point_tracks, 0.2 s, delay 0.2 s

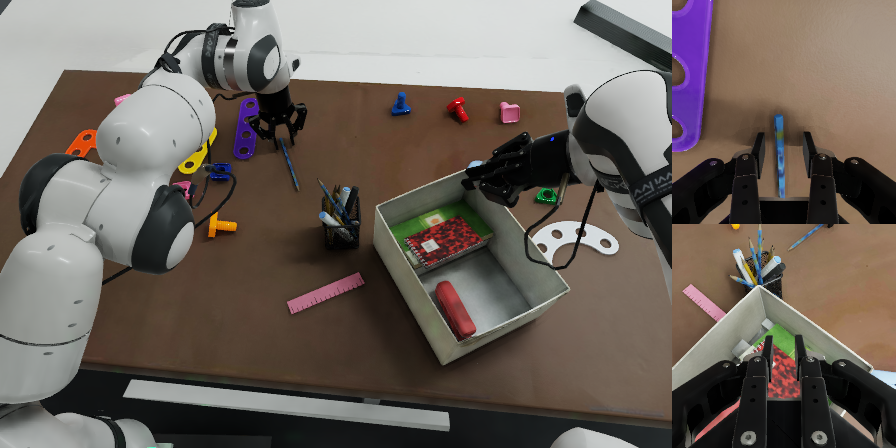R 221 -73 715, -62 11 78, 44 -78 46, 21. L -128 -201 1089, 8 61 79, 96 -27 11, 38. Camera 847, -2 -51 -86
0: (546.2, 162.6, 0.622)
1: (468.9, 188.1, 0.706)
2: (476.4, 169.4, 0.725)
10: (274.7, 101.7, 0.995)
11: (295.4, 139.2, 1.093)
12: (272.7, 145.1, 1.086)

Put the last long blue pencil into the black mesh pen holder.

0: (546.2, 162.4, 0.622)
1: (468.9, 187.7, 0.706)
2: (476.3, 169.4, 0.724)
10: (274.2, 101.8, 1.000)
11: (293.4, 138.6, 1.100)
12: (270.6, 144.3, 1.092)
